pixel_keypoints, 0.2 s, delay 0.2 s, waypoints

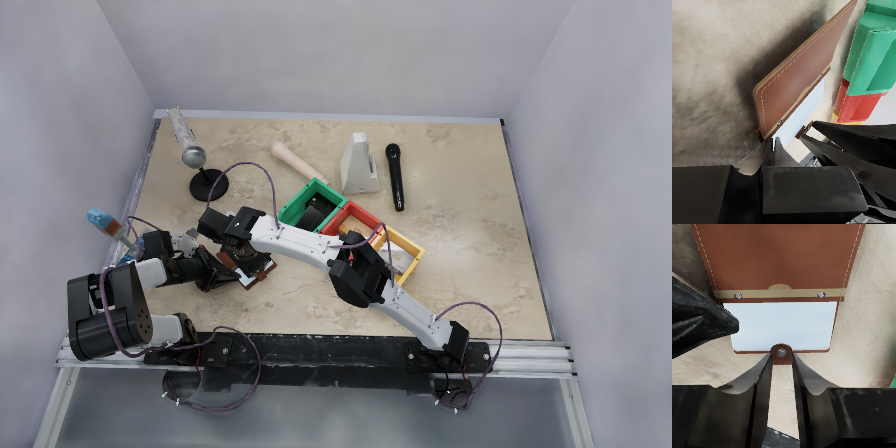R -205 116 980, -17 31 94, 72 -61 33, 19. L -264 133 994, 65 -5 76, 51 -71 -49, 0. Camera 950, 1 -48 -88

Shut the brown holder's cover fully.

R433575493418574494426564490 L358588501401574502398581502
